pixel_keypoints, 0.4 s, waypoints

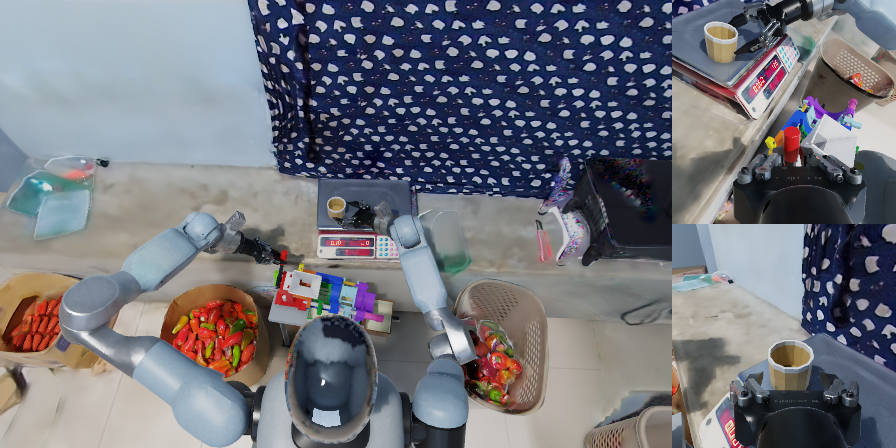R 18 -48 1432, -67 -23 70, 64 -66 39, 80. L -169 116 1295, 68 34 65, 36 61 -70, 23. Camera 1334, 0 -52 -85

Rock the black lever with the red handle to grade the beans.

R538502481503506480523475484 L418537500450558503446548497
